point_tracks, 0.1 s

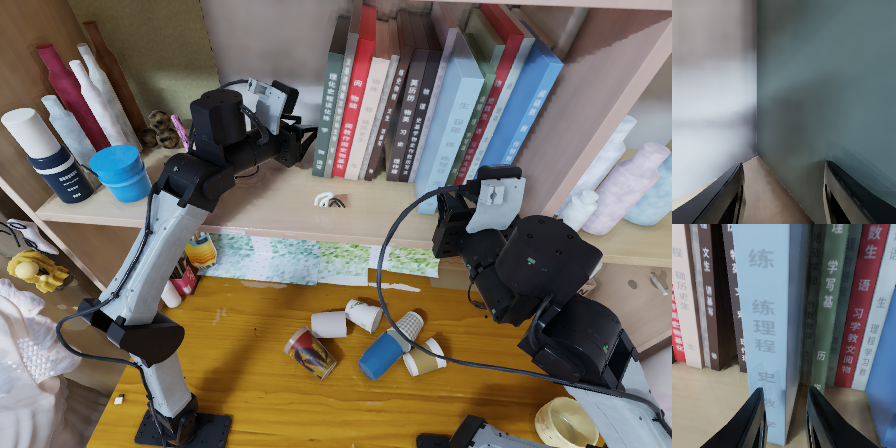R 171 -43 488, -15 -72 67, 99 -11 11, 26. L -60 -187 630, 64 -48 60, 76 51 -41, 47. Camera 868, 1 -68 -74
0: (488.5, 259.2, 0.408)
1: (436.2, 196.5, 0.486)
2: (465.3, 193.5, 0.491)
10: (255.3, 147.4, 0.558)
11: (317.6, 133.2, 0.616)
12: (292.4, 119.5, 0.643)

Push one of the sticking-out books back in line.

0: (488.6, 259.2, 0.408)
1: (436.3, 196.5, 0.486)
2: (465.4, 193.5, 0.491)
10: (270.1, 153.0, 0.565)
11: (340.6, 145.4, 0.609)
12: (302.0, 121.9, 0.657)
